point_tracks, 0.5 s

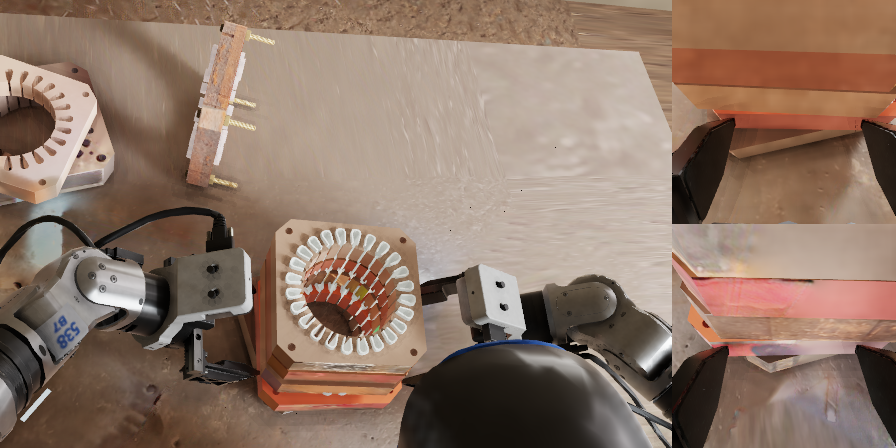R 68 110 741, -95 20 23, -7 -89 46, 72. L -79 94 702, 66 28 70, 9 89 -44, 73. Camera 706, 26 -46 -85
0: (537.1, 318.6, 0.713)
1: (413.9, 388.7, 0.720)
2: (402.5, 295.3, 0.762)
10: (134.2, 301.4, 0.618)
11: (249.1, 380.7, 0.682)
12: (244.8, 281.1, 0.723)

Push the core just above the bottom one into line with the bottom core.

0: (521.5, 296.6, 0.718)
1: (408.0, 380.8, 0.717)
2: (383.6, 286.6, 0.754)
10: (142.8, 326.1, 0.611)
11: (264.5, 393.3, 0.677)
12: (251.5, 292.8, 0.716)
